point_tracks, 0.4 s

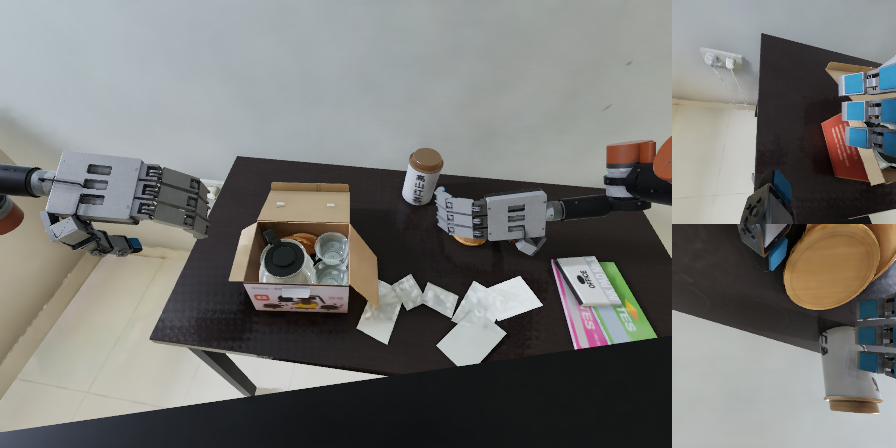R 376 -26 836, 12 -37 92, 93 38 3, 106, tips -101 -44 147, -140 -170 142, -111 -185 140, -85 -206 137. L -341 18 607, -7 30 95, 88 -44 20, 83, tips -101 53 142, -125 156 144, -94 167 143, -62 176 139. Base. Head -8 52. Camera 682, 0 -61 -79
0: (495.5, 232.3, 0.725)
1: (457.9, 205.1, 0.834)
2: (501.7, 223.3, 0.838)
3: (-0.101, -0.044, 0.147)
4: (-0.140, -0.170, 0.142)
5: (-0.111, -0.185, 0.140)
6: (-0.085, -0.206, 0.137)
10: (120.3, 212.9, 0.493)
11: (182.9, 221.9, 0.618)
12: (129.1, 245.9, 0.597)
13: (-0.101, 0.053, 0.142)
14: (-0.125, 0.156, 0.144)
15: (-0.094, 0.167, 0.143)
16: (-0.062, 0.176, 0.139)
base: (0.000, 0.000, 0.000)
head: (-0.139, 0.905)

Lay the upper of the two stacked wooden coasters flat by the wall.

0: (493.6, 234.7, 0.732)
1: (459.5, 208.7, 0.841)
2: (497.3, 224.6, 0.844)
3: (-0.099, -0.048, 0.145)
4: (-0.132, -0.158, 0.145)
5: (-0.103, -0.173, 0.142)
6: (-0.077, -0.193, 0.139)
10: (120.4, 212.9, 0.493)
11: (183.1, 221.8, 0.618)
12: (129.1, 246.0, 0.597)
13: (-0.101, 0.054, 0.142)
head: (-0.137, 0.904)
